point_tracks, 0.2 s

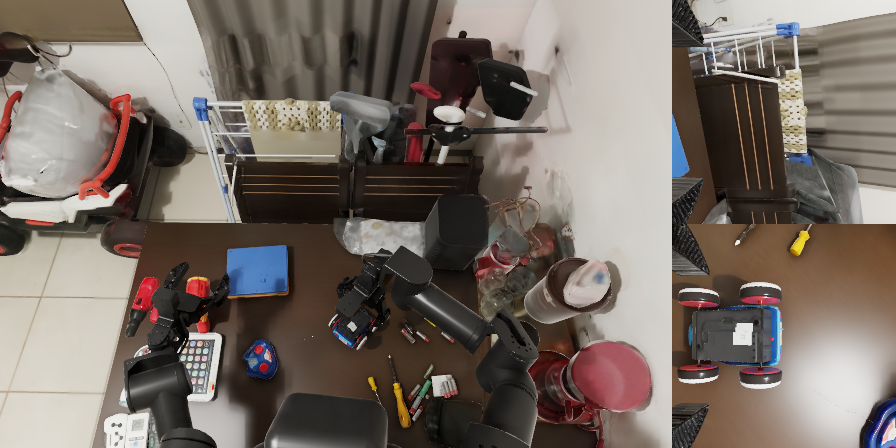R 64 254 1228, -15 61 78, -78 -56 29, 105. L -338 113 1144, 25 -70 67, 96 23 -13, 105. Camera 1327, -2 -45 -89
0: (367.1, 292.4, 1.134)
1: (376.2, 326.7, 1.209)
2: (341.4, 299.5, 1.246)
10: (187.1, 303.5, 1.063)
11: (231.0, 272.2, 1.136)
12: (187.4, 260.8, 1.152)

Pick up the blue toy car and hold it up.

0: (366.7, 293.0, 1.136)
1: (375.8, 327.3, 1.211)
2: (341.0, 300.2, 1.247)
